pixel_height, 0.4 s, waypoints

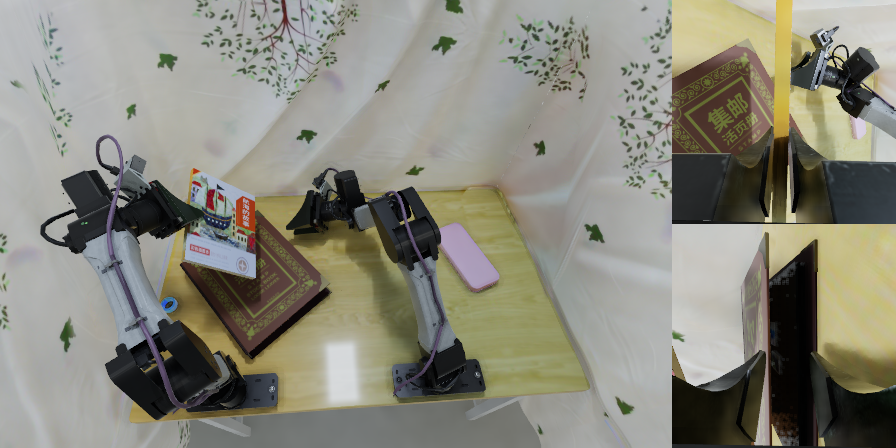R -141 853 573, -95 29 9, 30 93 23, 40. L -317 623 457, 35 52 78, 78 -62 6, 11. Camera 908, -2 83 56, 100 3 0

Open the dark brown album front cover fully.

R290228058501502500500 L195214286500500500489
